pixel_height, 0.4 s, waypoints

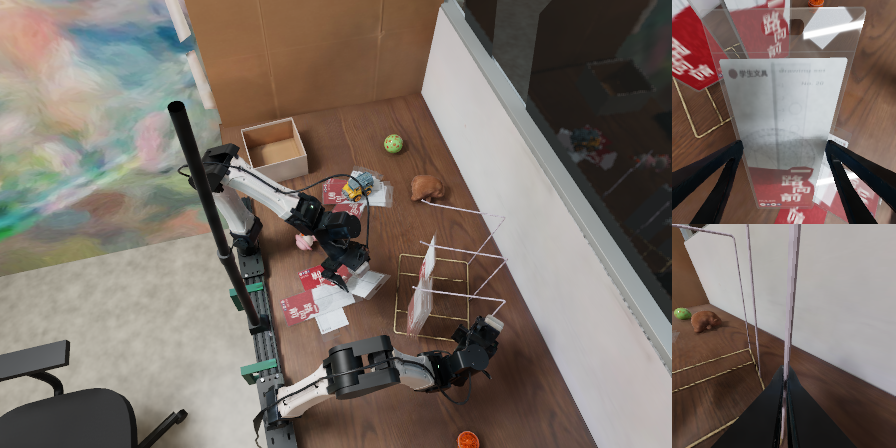R 384 1092 388, 60 16 78, 79 1 -61, 3. L 52 1100 508, 50 76 -43, -67 2 -74, 82. Camera 1240, 0 85 52, 100 0 0

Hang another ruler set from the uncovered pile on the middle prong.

R488320149500500500497 L372264190471465459489
